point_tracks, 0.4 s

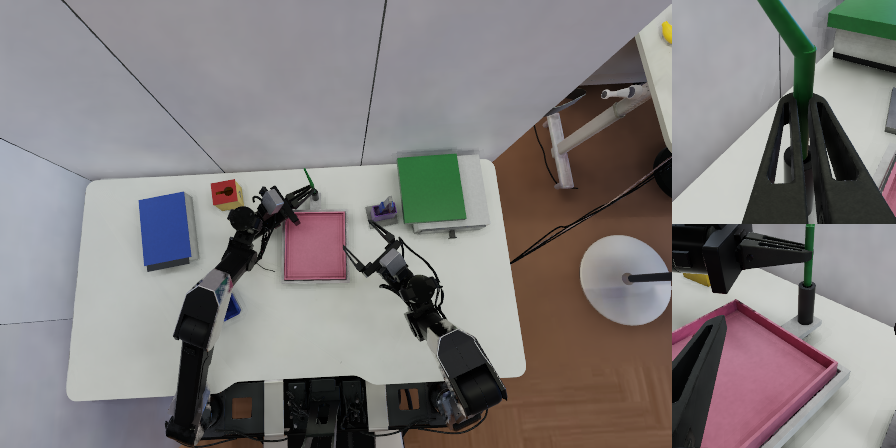R 56 30 814, -69 -71 16, 73 -67 14, 84. L -67 -86 879, 82 -56 10, 57 80 -17, 8. Camera 960, -1 -20 -98
0: (396.4, 274.4, 0.795)
1: (343.8, 252.0, 0.807)
2: (375.6, 222.0, 0.821)
10: (269.6, 216.8, 0.867)
11: (312.5, 194.5, 0.877)
12: (306.3, 185.9, 0.881)

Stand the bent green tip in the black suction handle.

0: (396.4, 274.4, 0.795)
1: (343.6, 252.3, 0.807)
2: (375.7, 221.9, 0.821)
10: (270.6, 218.1, 0.880)
11: (312.1, 195.1, 0.891)
12: (307.7, 189.0, 0.895)
